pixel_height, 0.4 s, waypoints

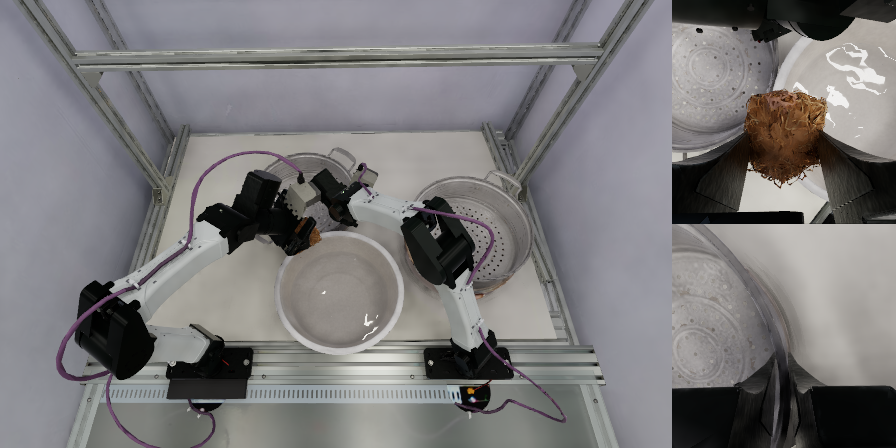R 19 898 566, 21 76 62, 88 13 -46, 9. L -104 777 435, 58 72 39, 59 -4 -80, 65. Camera 953, -2 86 51, 100 2 0

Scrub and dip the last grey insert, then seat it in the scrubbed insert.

R348211057501501502491 L309254170500500503460
